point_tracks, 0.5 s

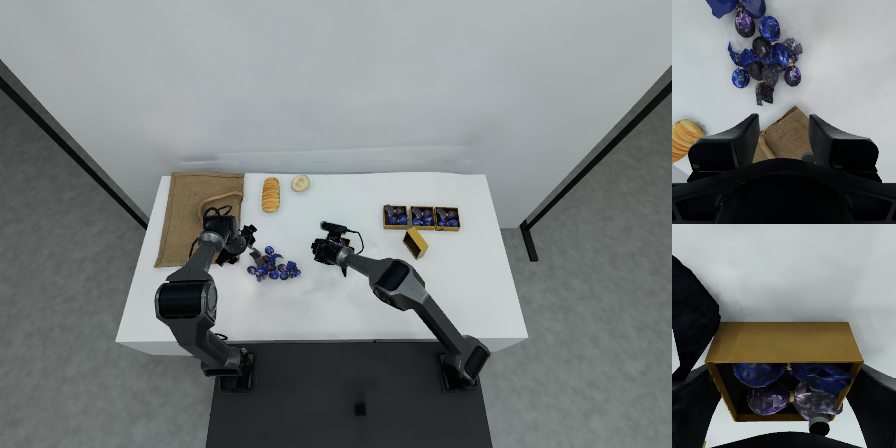R -3 92 1225, 11 7 99, -96 -24 12, 85. L -289 86 1075, -3 36 93, -63 72 -30, 47. Camera 1141, 0 -48 -88
0: (330.9, 250.6, 1.106)
1: (349.6, 254.1, 1.219)
2: (320.8, 246.7, 1.232)
10: (232.1, 239.5, 0.963)
11: (234.0, 260.1, 1.065)
12: (249.6, 243.9, 1.085)

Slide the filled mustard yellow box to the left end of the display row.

0: (349.9, 238.3, 1.126)
1: (364.6, 240.3, 1.243)
2: (335.8, 237.6, 1.249)
10: (232.1, 239.5, 0.963)
11: (234.0, 260.2, 1.065)
12: (249.7, 243.8, 1.085)
